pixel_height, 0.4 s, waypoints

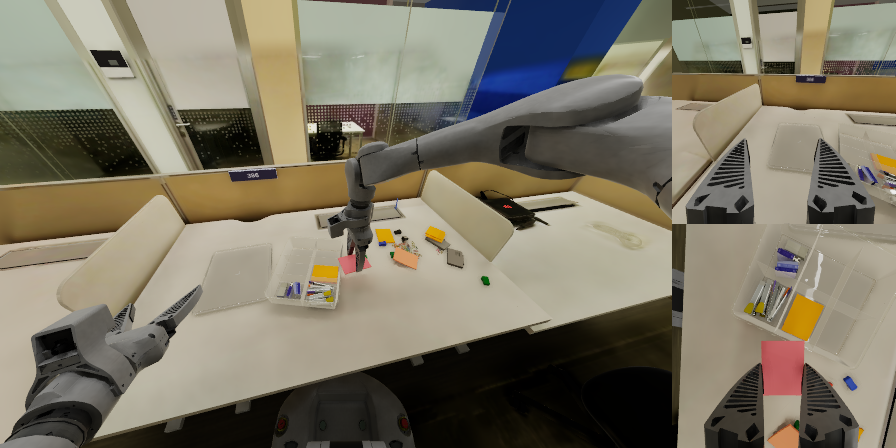R 66 524 451, 0 100 -1, -32 1 95, 71. L -385 397 228, -33 39 86, 93 0 36, 119. Base. Camera 631, 0 62 78, 100 0 0

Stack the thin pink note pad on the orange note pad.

R330259100500538499490 L166299234500500500501 B500500500
